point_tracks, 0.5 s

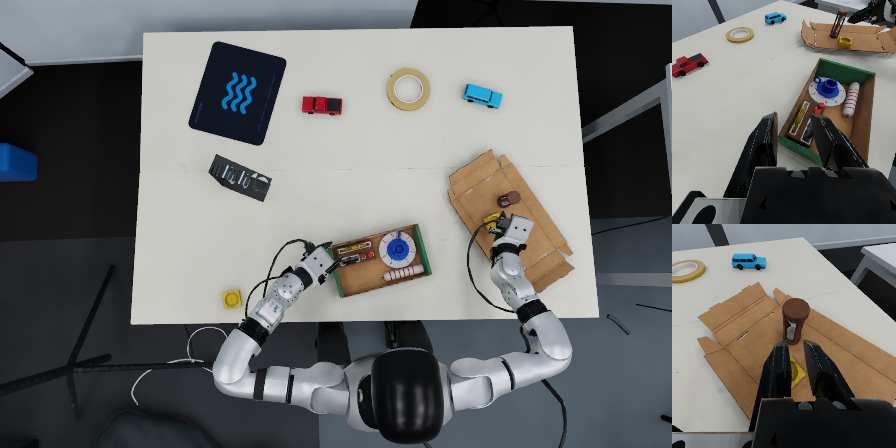R 428 -20 1158, 23 -76 61, 96 26 -4, 17. L -4 65 1103, 64 -50 58, 66 75 -9, 36. Camera 1222, 0 -11 -99
0: (507.0, 254.6, 1.085)
1: (500.1, 214.2, 1.158)
2: (514.5, 218.0, 1.157)
10: (299.6, 280.0, 1.033)
11: (342.1, 260.2, 1.100)
12: (326.7, 242.5, 1.105)

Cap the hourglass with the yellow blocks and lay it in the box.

0: (509.1, 253.0, 1.079)
1: (502.9, 212.0, 1.151)
2: (517.6, 216.2, 1.150)
10: (299.5, 280.0, 1.033)
11: (341.9, 260.0, 1.100)
12: (326.7, 242.6, 1.105)
